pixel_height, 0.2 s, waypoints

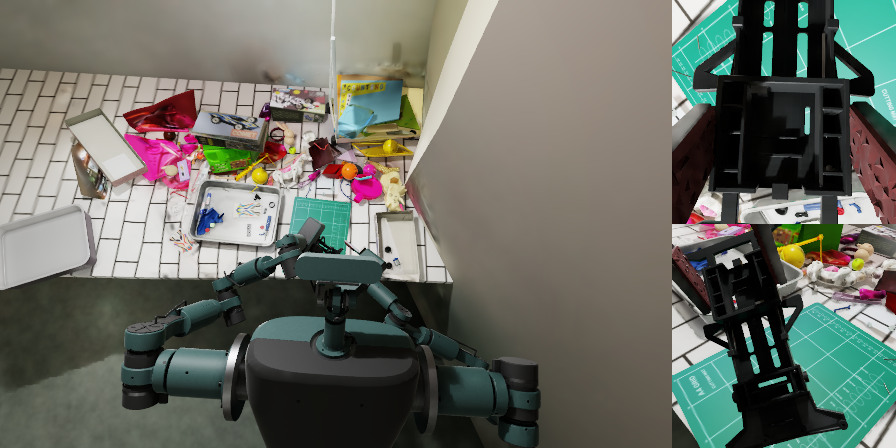R 17 1128 307, -63 35 69, 73 -3 68, 86. L -62 1143 348, 19 94 28, -55 34 -76, 44. Camera 1324, 1 94 34, 100 -1 0

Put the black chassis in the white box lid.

R330255177518485479500 L313243181500500500456
